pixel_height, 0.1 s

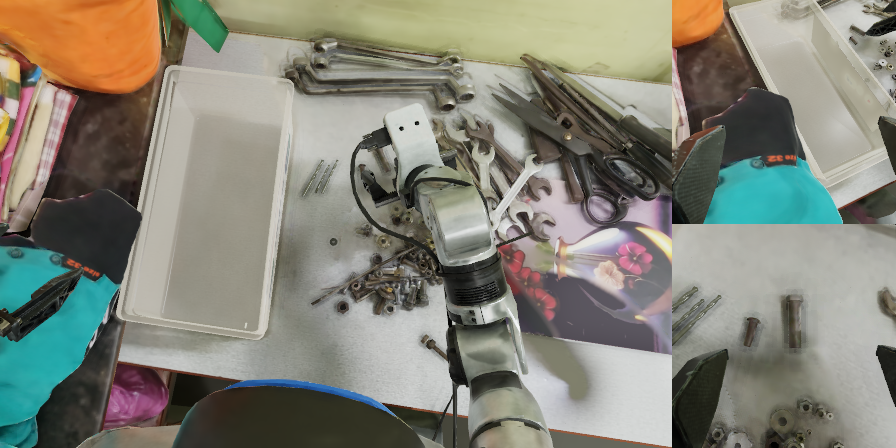R 81 666 269, -22 80 56, 94 1 35, 82. L -269 458 99, 43 59 68, 86 -5 -50, 82. Camera 722, 0 96 27, 100 0 0

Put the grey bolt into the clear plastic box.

R395164055500500500497
